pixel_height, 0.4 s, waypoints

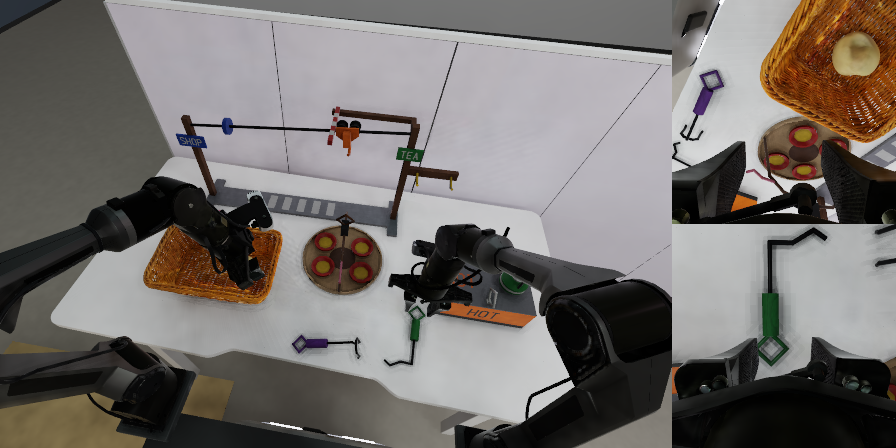R 200 672 306, -9 99 -9, -97 -7 22, 43. L -144 555 342, 30 94 15, -44 0 90, 57. Camera 758, 2 78 62, 100 -3 0

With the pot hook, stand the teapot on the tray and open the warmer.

R422315078490501494501 L253262203500500500501
